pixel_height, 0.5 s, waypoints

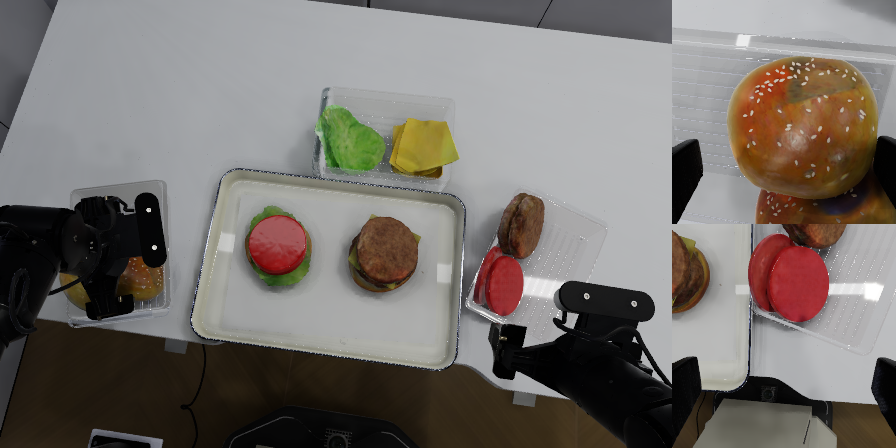R 226 592 55, -9 91 41, 98 15 -12, 99. L -294 688 168, -7 99 14, 20 15 -97, 99. Camera 755, 0 95 31, 100 0 0

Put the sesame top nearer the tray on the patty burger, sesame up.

R542341162500500500501 L121259057501498500501
